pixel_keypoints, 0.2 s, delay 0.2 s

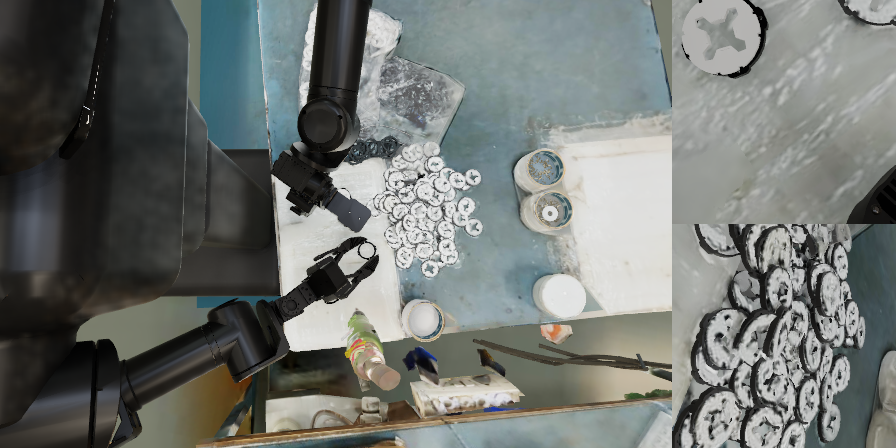R 68 59 820, 71 -45 54, 57 82 -7, 38. L -50 -54 832, 0 9 100, -57 82 -7, 35. Camera 837, 0 -9 -100

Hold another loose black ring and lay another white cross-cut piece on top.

R487576469518517471532542472 L473446480471474484483449483
